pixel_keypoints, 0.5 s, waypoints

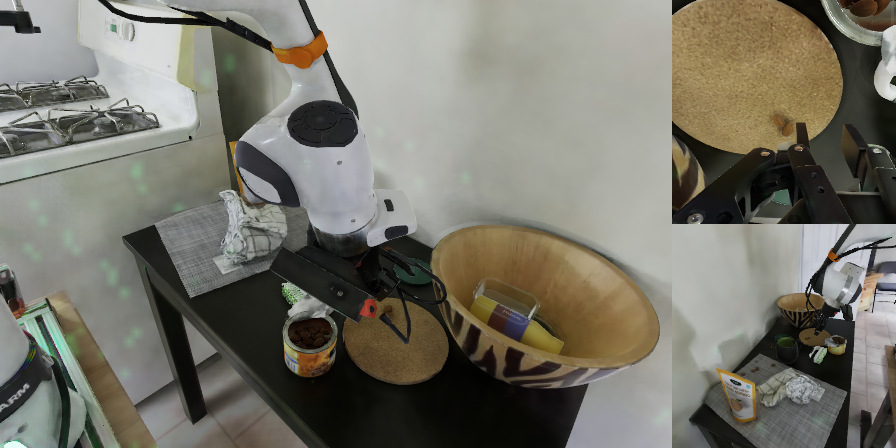R 46 116 622, 17 64 75, -78 -38 50, 31. Camera 513, 5 -84 -54

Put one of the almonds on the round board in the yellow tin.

R536550524557611530535593524
